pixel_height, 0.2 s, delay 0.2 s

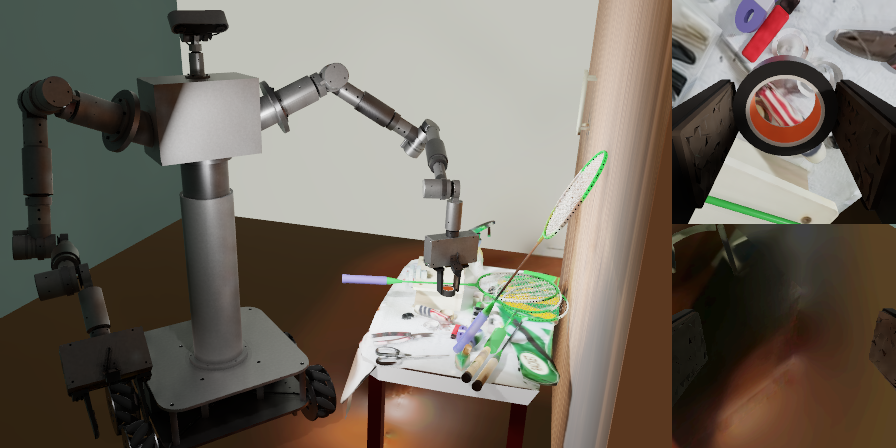R -385 706 897, 37 67 -64, -86 -1 -50, 78. L 325 775 1585, -1 100 -1, -95 -1 -32, 44. Base. Camera 910, 0 34 94, 100 0 0

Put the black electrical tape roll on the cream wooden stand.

R121422204500500500499 L450268154501477500489
